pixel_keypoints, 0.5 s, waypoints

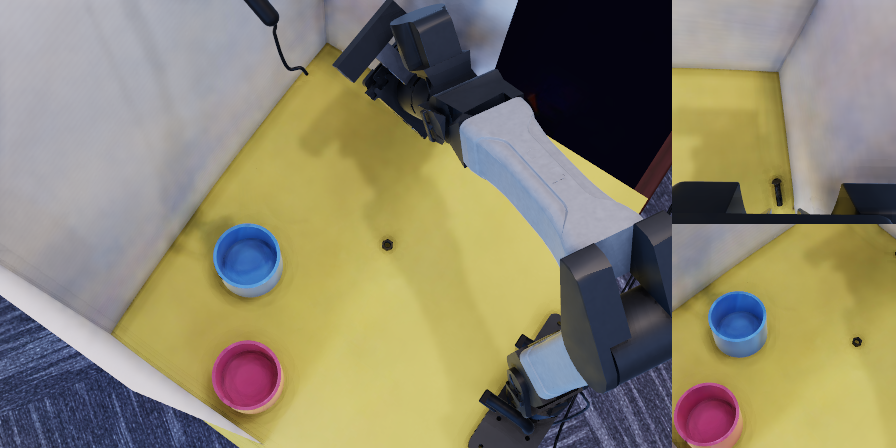R 108 -148 1040, -22 -28 93, 65 -76 -8, 22. Camera 1045, 0 -29 -96

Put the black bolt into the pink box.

R624358516584357517603323517
